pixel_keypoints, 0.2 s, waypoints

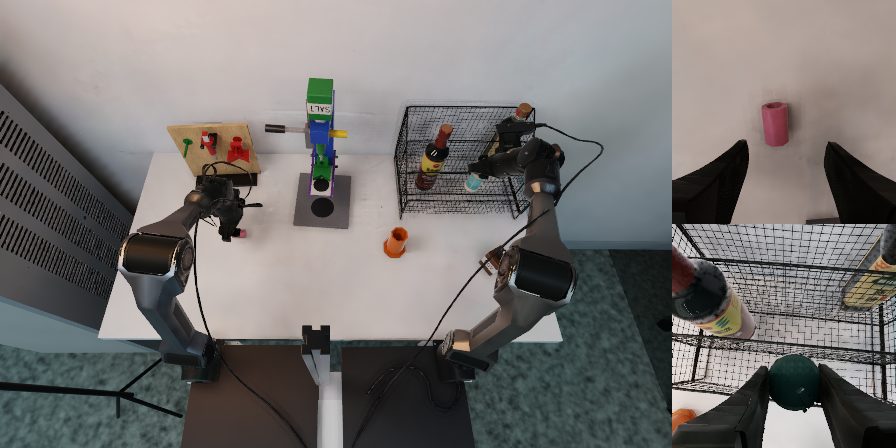R 374 -142 907, -8 -6 100, 99 -10 7, 36. L -277 0 1004, -3 35 94, 8 -93 35, 55. Camera 965, 2 -46 -89

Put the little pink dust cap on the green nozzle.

R674408500640418501655414499 L391473509403487505400519503
